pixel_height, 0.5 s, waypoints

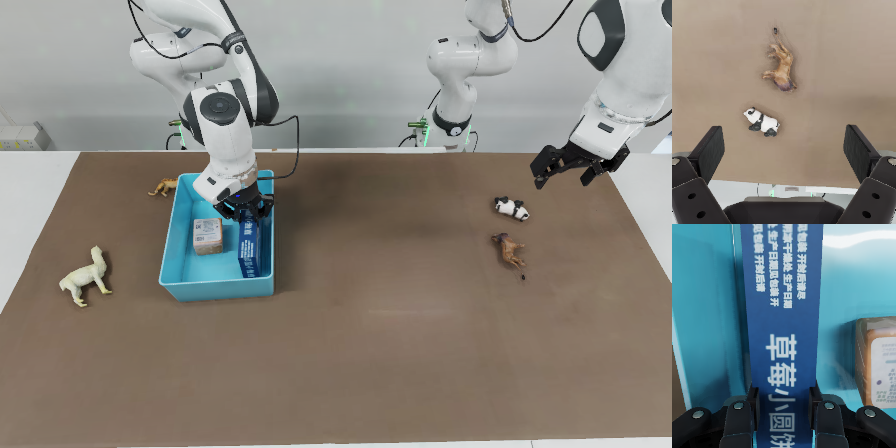R -190 788 572, 0 100 0, -100 0 -8, 34. L 450 571 518, 4 99 9, -100 5 -6, 88. Camera 873, 2 81 59, 100 -3 0

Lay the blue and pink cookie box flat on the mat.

R249222090501501500466
